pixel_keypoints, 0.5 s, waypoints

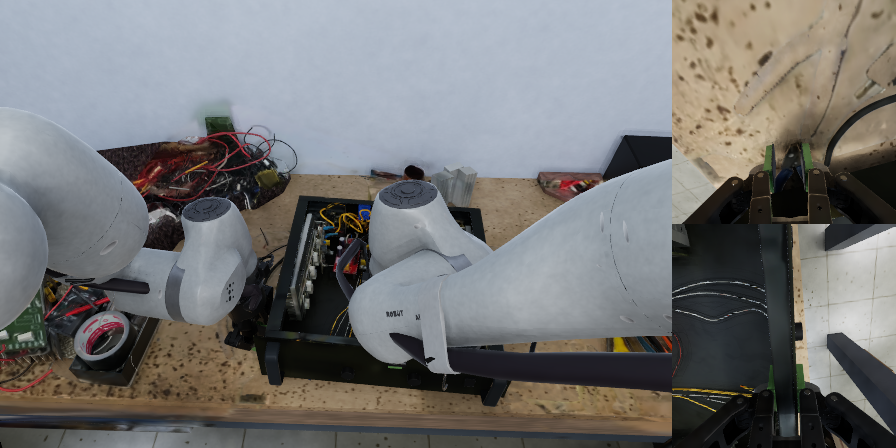R 100 218 777, 5 74 67, -13 67 -73, 18. L -147 221 906, 10 71 70, 38 -67 63, 28. Camera 833, -2 -68 -73

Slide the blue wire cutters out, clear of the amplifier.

R562606479558667474557683492 L412617510431658507421685511
